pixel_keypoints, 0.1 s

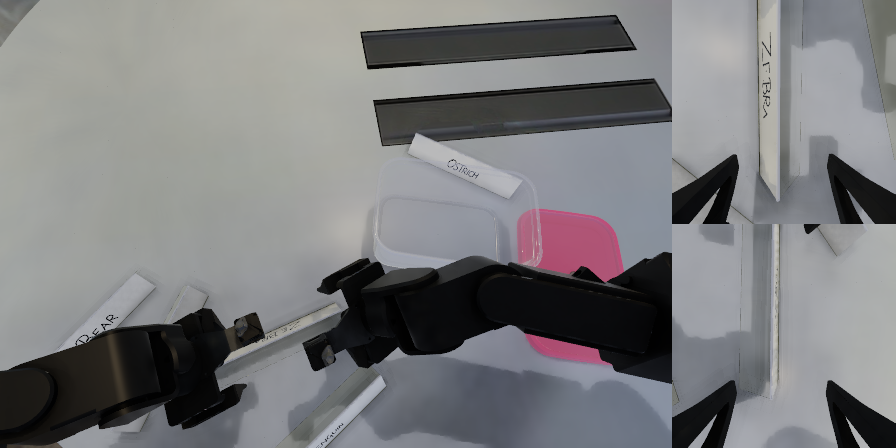R -1 121 484, -56 21 80, -38 -92 -2, 69. L -142 184 468, 30 29 91, 42 82 -40, 69. Camera 562, 2 -39 -92

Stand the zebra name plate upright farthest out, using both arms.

R558633541510676531489596534 L335715540406751532388664527
